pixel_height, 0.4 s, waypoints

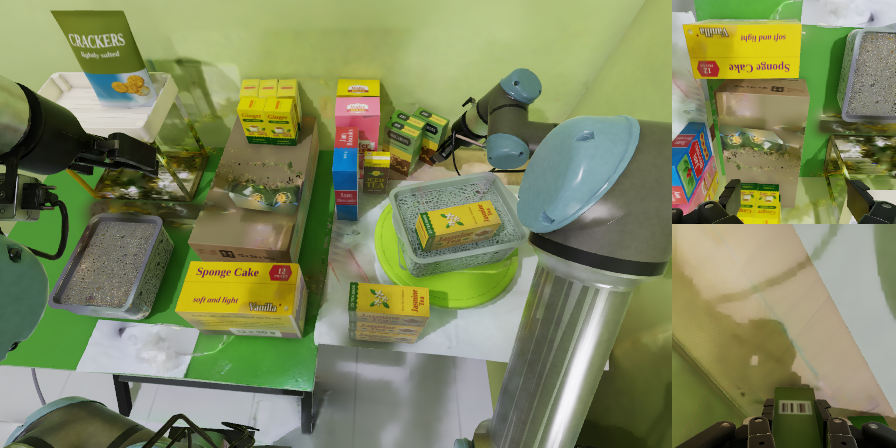R 254 736 684, -33 91 26, -62 0 -78, 35. L -307 352 319, 2 89 45, -100 0 5, 87. Camera 771, -4 85 53, 100 4 0

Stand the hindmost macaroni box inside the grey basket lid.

R449159033500500500499 L124168419500500500501
